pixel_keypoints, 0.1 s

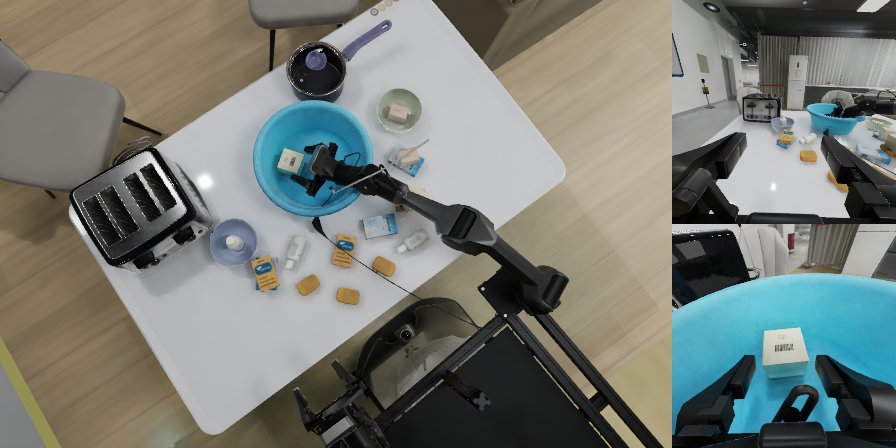R -92 -163 1236, -81 -22 55, 39 -89 22, 72. L -41 349 1011, -57 -81 13, 82 -56 10, 88. Camera 1258, 0 -16 -99

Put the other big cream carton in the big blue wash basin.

R502422497460435498475388498
